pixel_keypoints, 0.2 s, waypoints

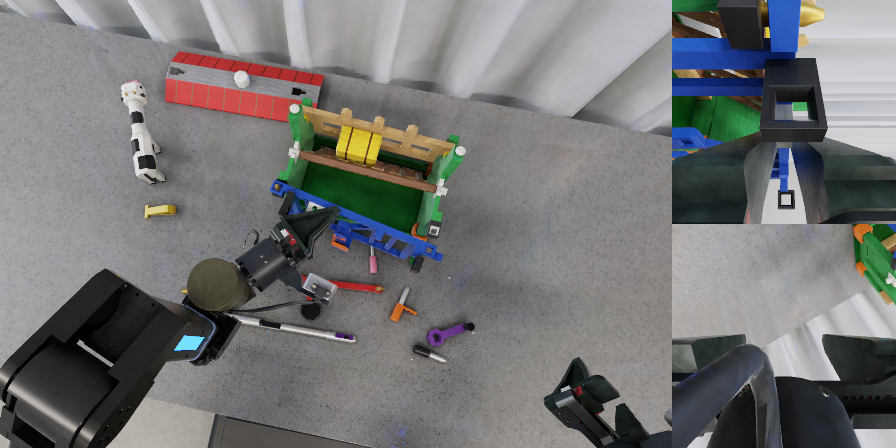R 286 180 486, 24 -44 86, -71 -69 -16, 77. L -6 -15 627, 80 -59 13, 0 -21 -98, 10. Camera 768, 1 -21 -98

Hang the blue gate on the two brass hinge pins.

R801884499790790501732703500 L428561501495479510496484495
